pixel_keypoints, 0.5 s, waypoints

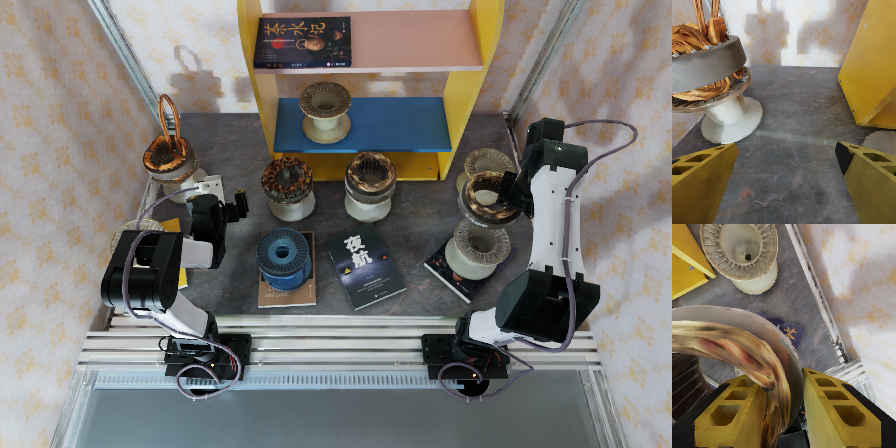R 399 -39 843, 21 28 94, 88 36 -30, 30. L -315 -78 1032, -14 -62 78, 99 -13 7, 93. Camera 949, -1 -48 -87

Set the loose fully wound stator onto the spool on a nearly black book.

R701485510677507504685511517 L380498500406453500364461500
